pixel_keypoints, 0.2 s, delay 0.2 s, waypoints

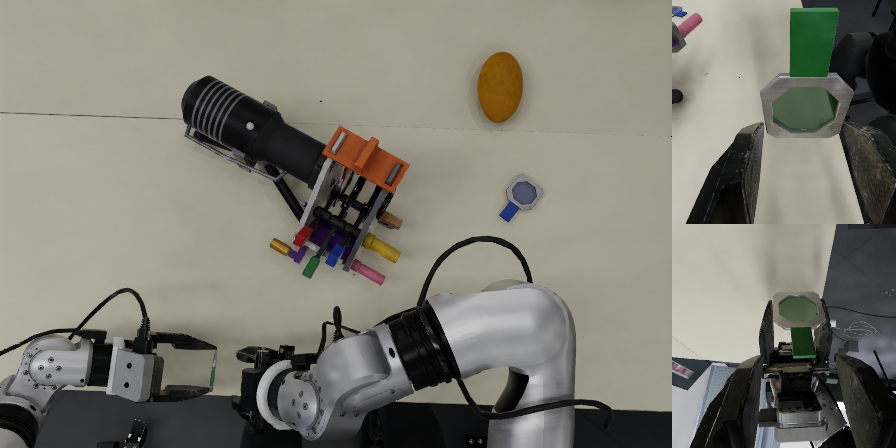R -104 167 652, -56 6 82, -7 99 -12, 38. L -160 175 728, 90 14 41, -11 99 -8, 44. Camera 840, 0 -25 -97

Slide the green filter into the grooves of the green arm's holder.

R459757499408685501403773499 L266711497372726485374702482
